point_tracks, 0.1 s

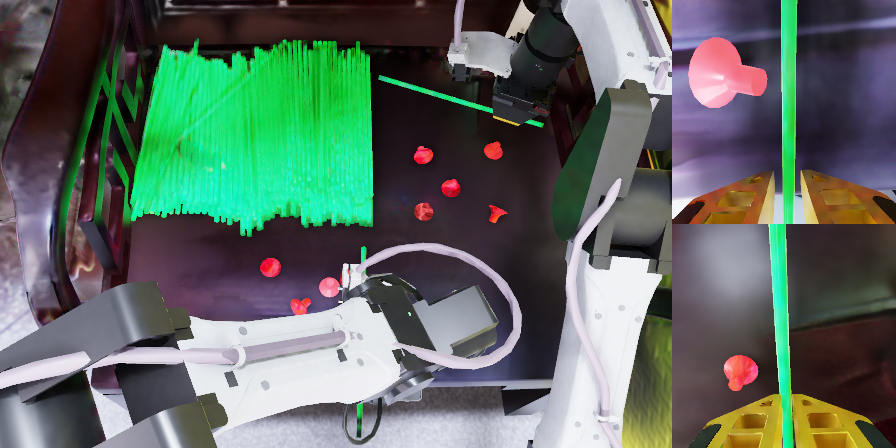R 221 -150 825, -12 39 91, 29 -86 41, 4. L 28 165 713, -8 27 96, 100 3 7, 12. Camera 726, 6 -42 -91
0: (544.7, 49.3, 0.716)
1: (504.1, 116.2, 0.820)
2: (507.4, 101.6, 0.830)
10: (375.4, 364.7, 0.598)
11: (375.1, 370.9, 0.714)
12: (346.9, 370.5, 0.712)

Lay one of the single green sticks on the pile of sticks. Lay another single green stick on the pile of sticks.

0: (544.7, 49.4, 0.716)
1: (504.3, 115.0, 0.821)
2: (507.1, 102.9, 0.829)
10: (377.2, 363.7, 0.596)
11: (377.3, 370.1, 0.712)
12: (349.1, 369.7, 0.710)
